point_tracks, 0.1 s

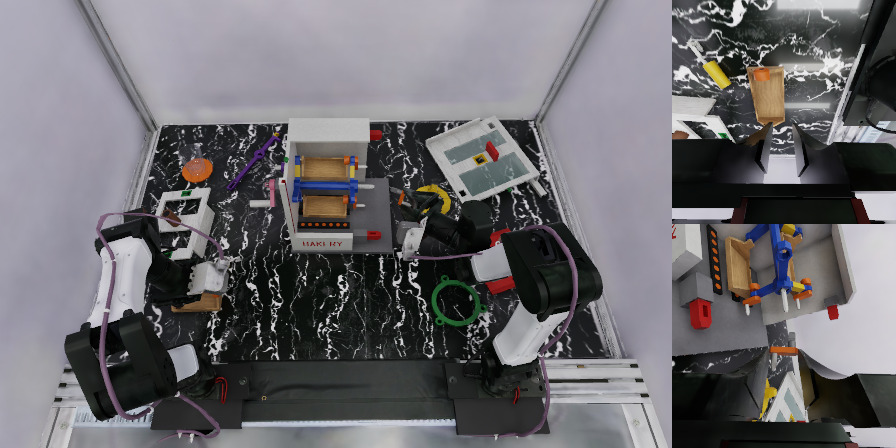R 161 -54 999, -79 -45 41, 15 -80 -58, 40. L -331 156 926, 28 49 83, 1 86 -51, 30. Camera 959, -1 -52 -86
0: (451.9, 223.8, 0.950)
1: (402.1, 211.3, 1.017)
2: (408.3, 189.9, 0.982)
10: (146.5, 274.2, 0.826)
11: (180.1, 307.3, 0.913)
12: (184.2, 285.4, 0.938)

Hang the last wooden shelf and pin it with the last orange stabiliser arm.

0: (448.5, 219.2, 0.945)
1: (396.9, 204.2, 0.986)
2: (398.1, 198.0, 0.971)
10: (146.5, 274.2, 0.827)
11: (180.1, 307.1, 0.913)
12: (184.2, 285.6, 0.938)
